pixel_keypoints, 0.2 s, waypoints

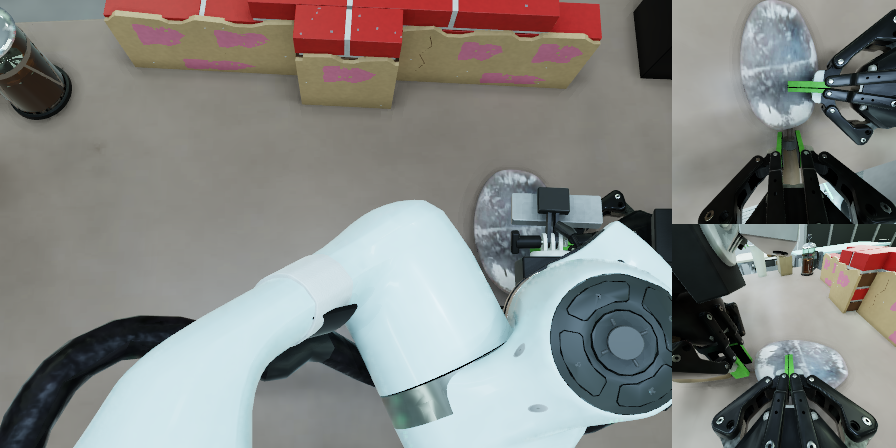R 232 26 618, -91 -1 41, 14 -95 28, 0. L 213 103 601, 20 14 97, 98 -2 -20, 22. Camera 650, -1 -27 -96

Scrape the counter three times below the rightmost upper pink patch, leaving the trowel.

R826596492702602492703570494 L713704490703686496684685488
